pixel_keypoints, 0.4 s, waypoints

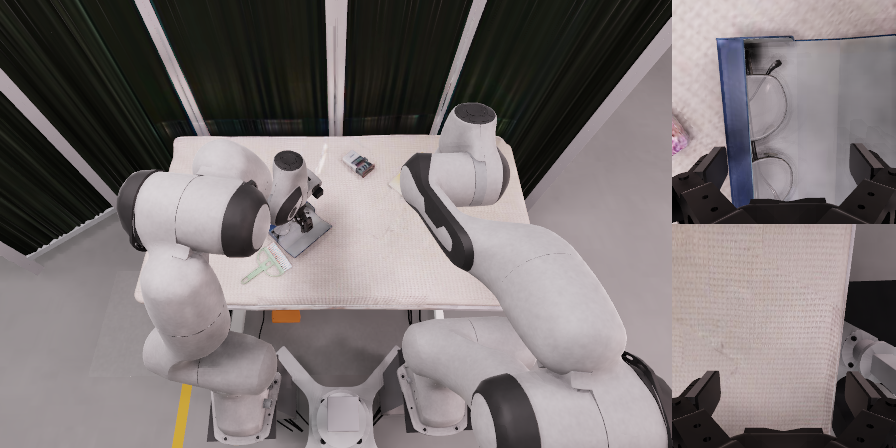R 240 -24 954, 0 51 86, 4 86 -51, 85. L -130 -12 1227, -5 43 90, 69 66 -28, 85. Camera 1122, 0 -48 -88

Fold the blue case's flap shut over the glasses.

L468480476478521486453481476
